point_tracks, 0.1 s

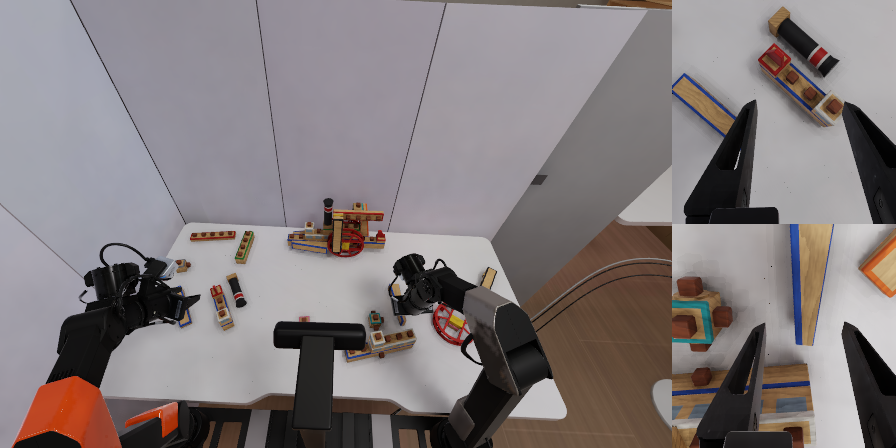R 198 253 808, -7 50 86, 99 -5 11, 46. L -364 172 684, 19 0 98, 95 24 -19, 52. Camera 808, 4 -69 -72
0: (417.4, 300.2, 0.704)
1: (393.0, 312.0, 0.804)
2: (414.9, 310.2, 0.812)
10: (145.6, 308.3, 0.566)
11: (200.5, 298.2, 0.677)
12: (175.3, 289.8, 0.691)

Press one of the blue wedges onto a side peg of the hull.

0: (416.9, 301.0, 0.712)
1: (392.9, 312.0, 0.813)
2: (414.5, 310.6, 0.819)
10: (145.6, 308.2, 0.566)
11: (200.7, 298.2, 0.677)
12: (175.1, 289.7, 0.691)
